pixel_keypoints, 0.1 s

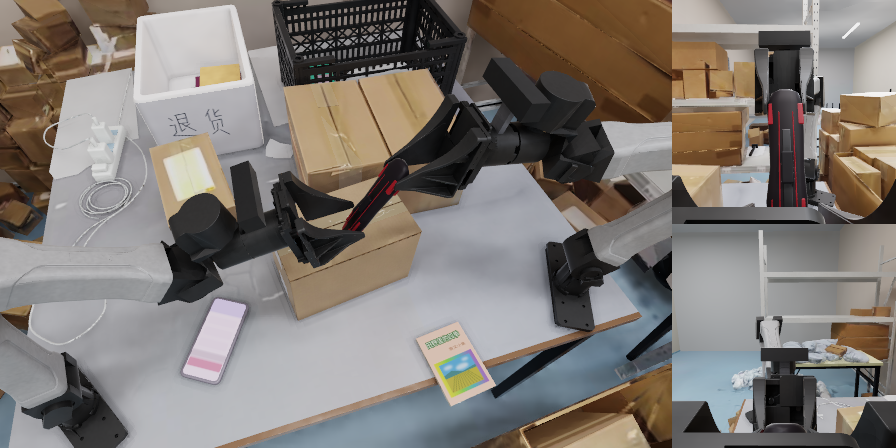R 83 -65 526, -96 11 -28, -25 -78 57, 36. L 23 -4 585, 94 -33 -5, 25 79 -56, 54. Camera 766, 0 -58 -81

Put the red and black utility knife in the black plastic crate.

R656404491585425501576398478 L416541484499534482486470487
